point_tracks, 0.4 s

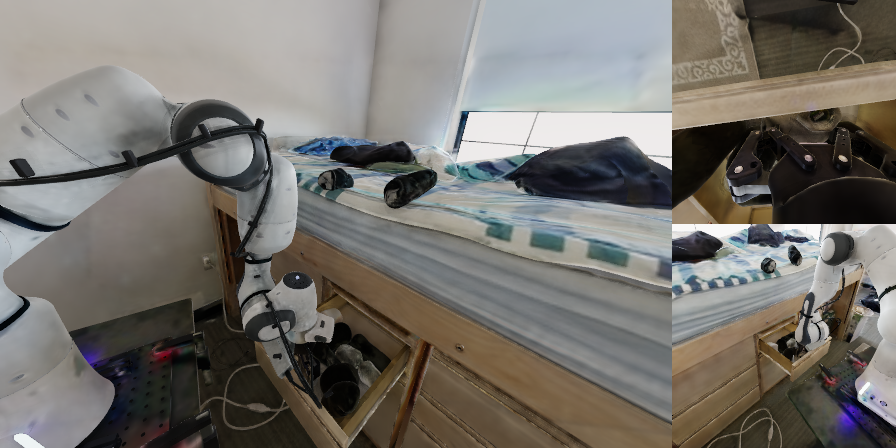R -97 440 689, -2 90 44, -60 -36 72, 75. Camera 120, 6 -92 -39
0: (302.6, 341.5, 0.636)
1: (312.5, 381.3, 0.654)
2: (297.0, 355.6, 0.723)

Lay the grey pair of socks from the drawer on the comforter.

0: (304.7, 342.7, 0.641)
1: (310.2, 373.2, 0.682)
2: (303.8, 363.6, 0.708)
